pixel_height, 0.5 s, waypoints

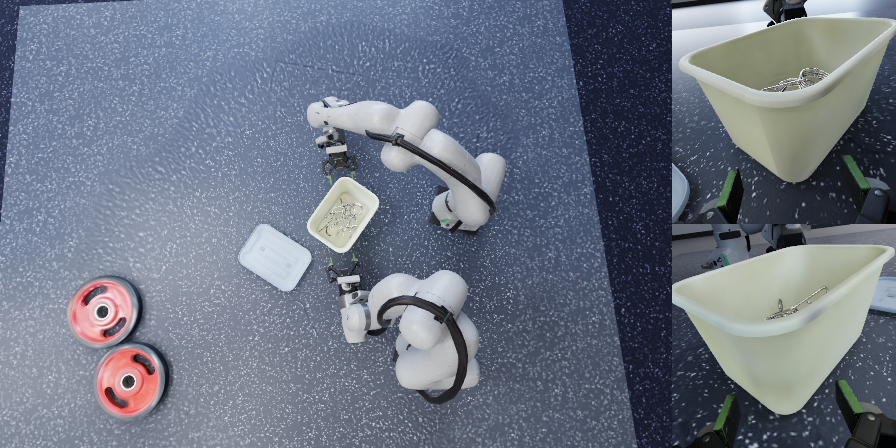R 25 1370 373, 17 26 -95, -99 0 -17, 87. L 23 1365 62, -16 28 95, 99 0 17, 88. Camera 1445, 0 99 14, 100 0 0

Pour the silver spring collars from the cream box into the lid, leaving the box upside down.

R342182077500501500500 L342254074502501501499
